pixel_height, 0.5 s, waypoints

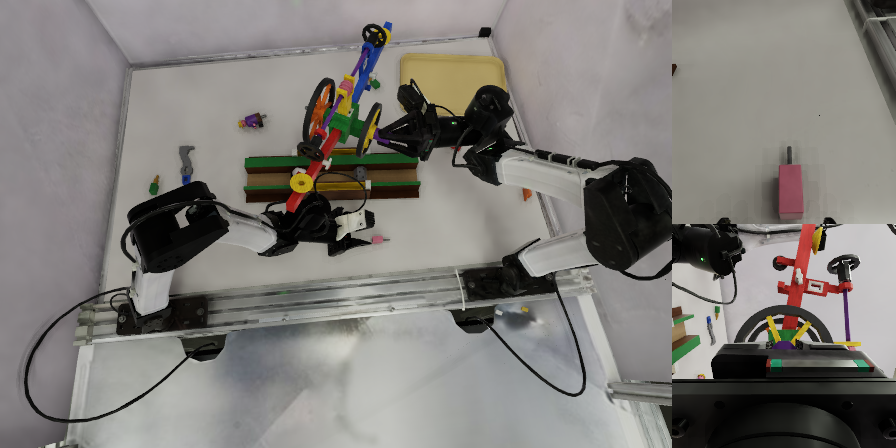R 83 604 407, -100 -2 -10, 2 -100 0, 21. L 58 849 294, 87 49 7, 7 3 -100, 40. Camera 885, -1 93 36, 100 2 0

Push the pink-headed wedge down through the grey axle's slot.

R385137281500499500479 L374239016498498502497
